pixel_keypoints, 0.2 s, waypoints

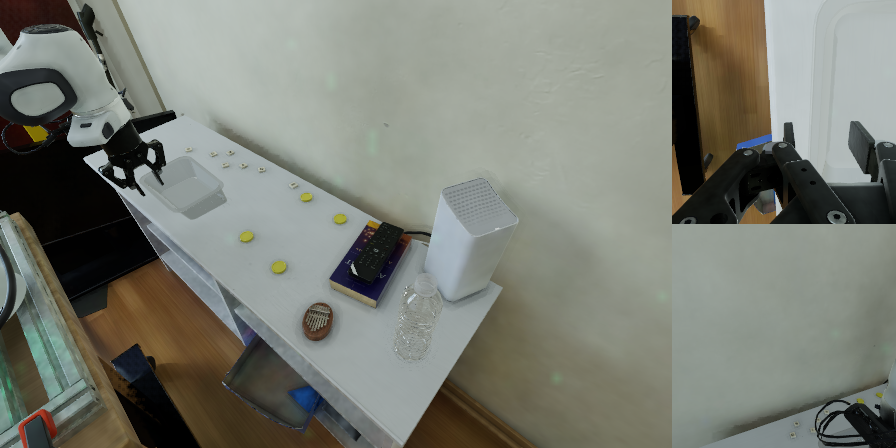R -446 -92 808, 9 67 74, 68 -58 45, 46. Camera 577, -3 -71 -70

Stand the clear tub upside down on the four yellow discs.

R295392525310464523334442522
